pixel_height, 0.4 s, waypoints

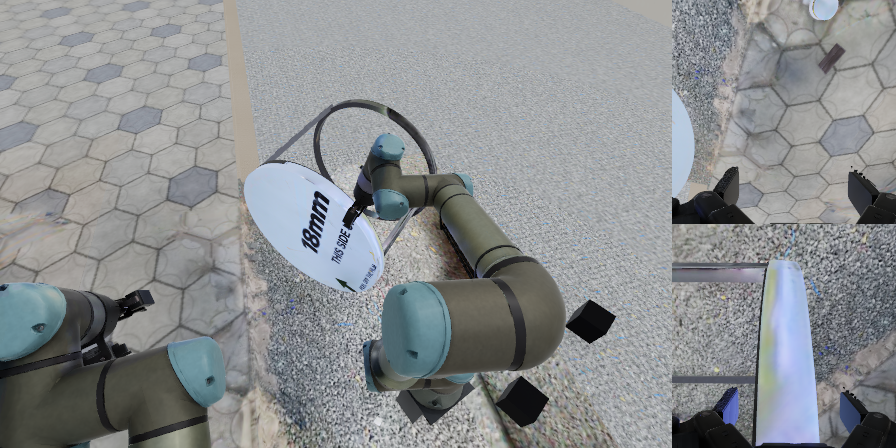R 58 796 678, -22 97 12, -56 -2 -83, 83. L -408 594 260, -27 88 39, -84 -2 -55, 88. Camera 1321, 0 77 63, 100 0 0

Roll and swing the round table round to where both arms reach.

R363229492506500509499
